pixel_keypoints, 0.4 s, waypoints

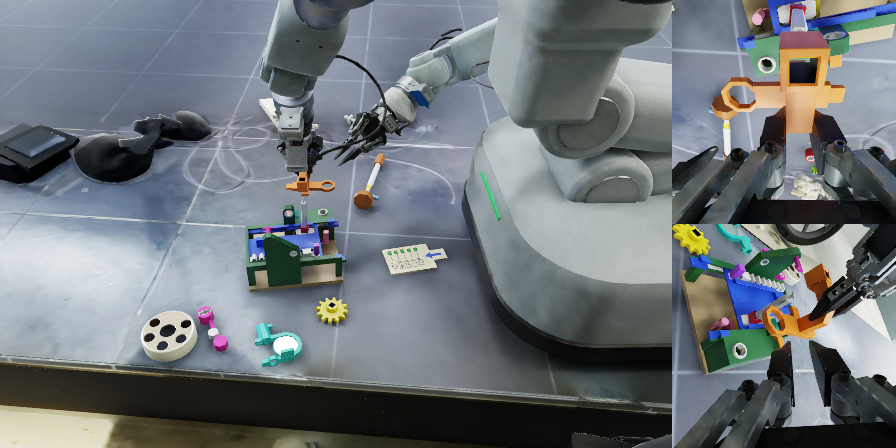R 8 -145 1199, -71 69 -15, -60 -70 -39, 16. L -69 -106 1171, 4 55 83, -100 1 5, 16. Camera 873, 0 -76 -65

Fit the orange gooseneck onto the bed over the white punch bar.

R541351500 L465380510466434509474435509
